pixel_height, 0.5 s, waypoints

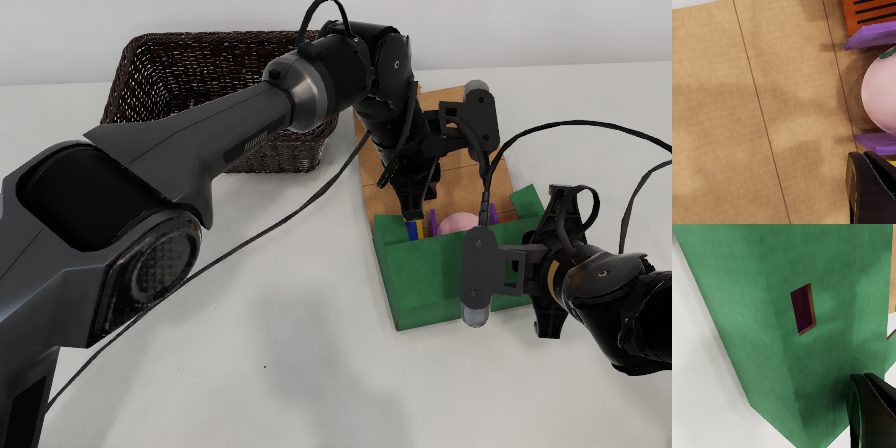R 183 543 283, 4 76 64, 7 -65 76, 0. L 78 556 367, 30 95 2, -3 3 -100, 0. Camera 625, -4 86 50, 100 5 0

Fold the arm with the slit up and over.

R528250071500499501500 L427188072501500500500
